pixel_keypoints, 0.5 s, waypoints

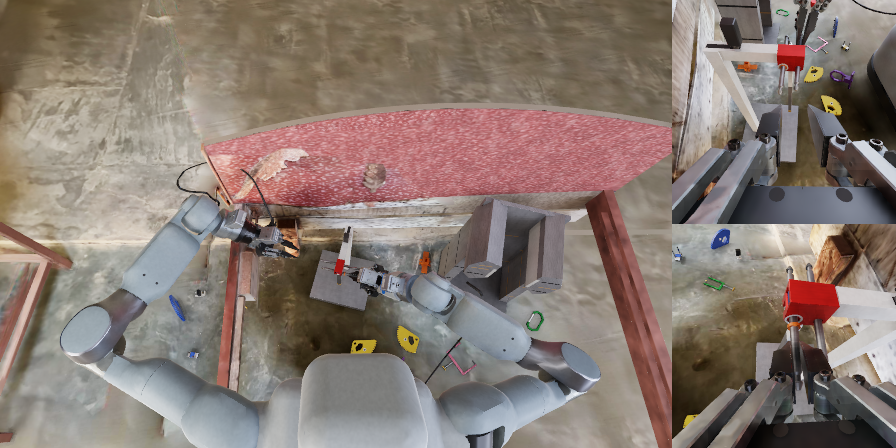R 48 156 1201, -63 -5 77, 25 -96 14, 8. L -119 84 1148, 76 37 54, -16 90 -40, 22. Camera 1549, 0 -40 -91

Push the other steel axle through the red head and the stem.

R540584501510579502513571501 L424521500458555499461531502
